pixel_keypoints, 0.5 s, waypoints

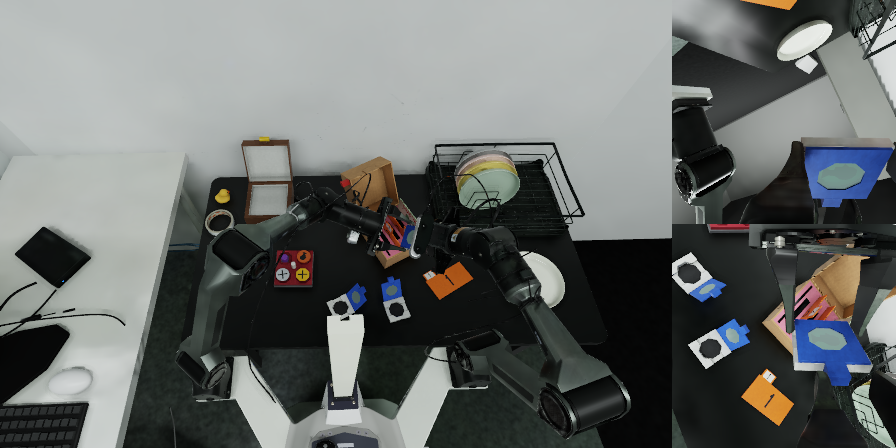R 210 33 859, -26 0 97, 27 -96 7, 29. L 166 28 925, 91 33 24, 32 -94 8, 61. Camera 1078, -1 -51 -86

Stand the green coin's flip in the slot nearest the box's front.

R619527518586541515593506516 L524493500571497499563537500
